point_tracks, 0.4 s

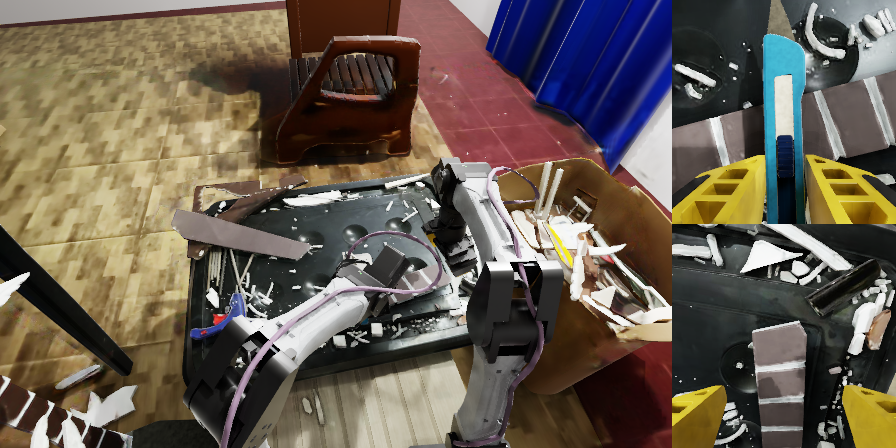R 249 72 815, 13 62 77, 35 70 -62, 75. L 54 175 803, 0 24 97, 99 -12 3, 24. Camera 785, 0 -63 -78
0: (452.4, 222.4, 0.722)
1: (434.8, 240.3, 0.844)
2: (457.6, 272.1, 0.785)
10: (364.5, 300.7, 0.686)
11: (369.9, 301.1, 0.804)
12: (350.5, 303.6, 0.802)

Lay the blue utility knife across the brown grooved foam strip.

0: (453.1, 220.0, 0.716)
1: (435.4, 236.5, 0.840)
2: (458.1, 269.2, 0.782)
10: (362.5, 306.0, 0.702)
11: (364.5, 307.1, 0.819)
12: (347.7, 309.2, 0.816)
